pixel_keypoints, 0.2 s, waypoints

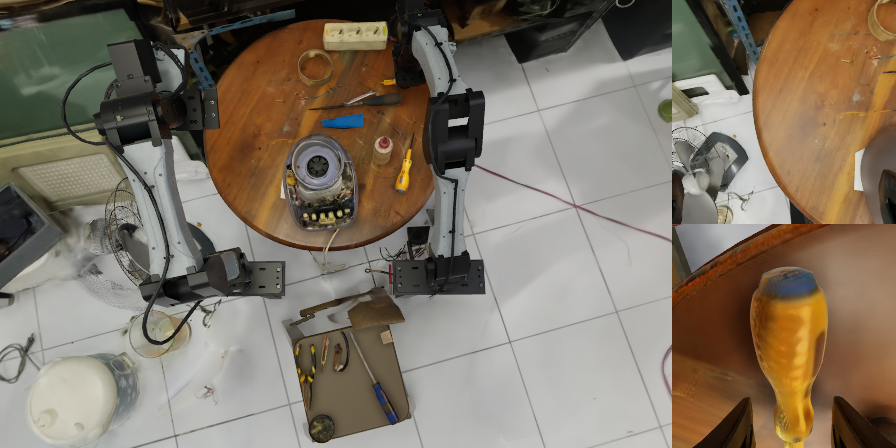R 168 -358 1165, -1 10 100, 10 99 -9, 40. L -269 -211 855, 0 -30 95, 100 -1 -1, 98. Camera 1104, 0 -19 -98

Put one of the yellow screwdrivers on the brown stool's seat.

R574253512566269510567300511 L328333500383325500321326500
